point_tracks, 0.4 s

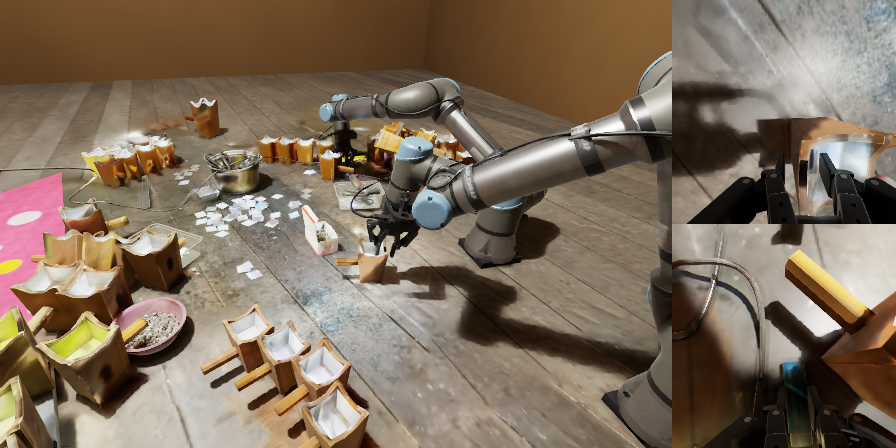R 36 -258 1659, 5 97 23, -96 11 -27, 23. L 134 75 980, -16 81 57, -99 -15 -6, 38. Camera 681, 0 -85 -53
0: (342.5, 142.3, 1.632)
1: (348.0, 168.4, 1.665)
2: (339.2, 169.0, 1.653)
10: (395.9, 215.5, 0.912)
11: (374.5, 249.9, 0.978)
12: (395.1, 252.9, 0.981)

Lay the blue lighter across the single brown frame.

0: (343.8, 141.1, 1.627)
1: (347.0, 167.4, 1.656)
2: (342.8, 167.7, 1.651)
10: (396.0, 215.5, 0.912)
11: (374.5, 249.8, 0.978)
12: (395.2, 252.9, 0.981)
